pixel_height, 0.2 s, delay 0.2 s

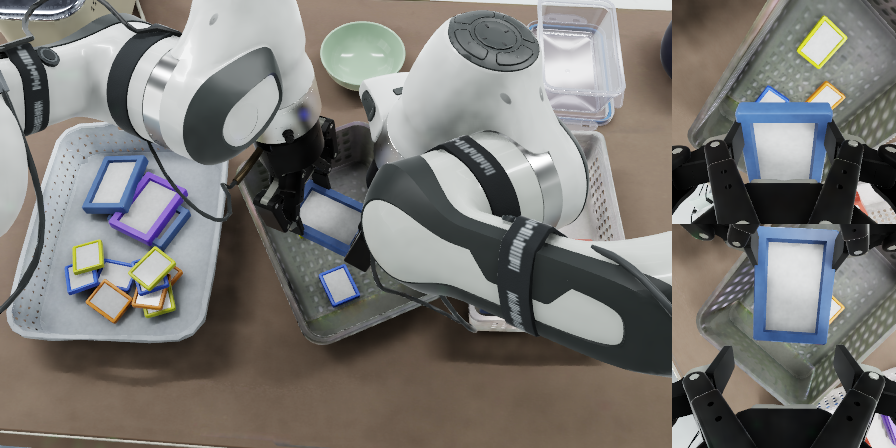R 34 700 377, -24 97 7, 42 4 91, 87. L -38 721 420, 14 98 -10, 48 2 88, 66. Camera 858, -1 88 48, 100 1 0

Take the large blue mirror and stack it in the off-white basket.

R367227158504501498500 L315213138502493499485
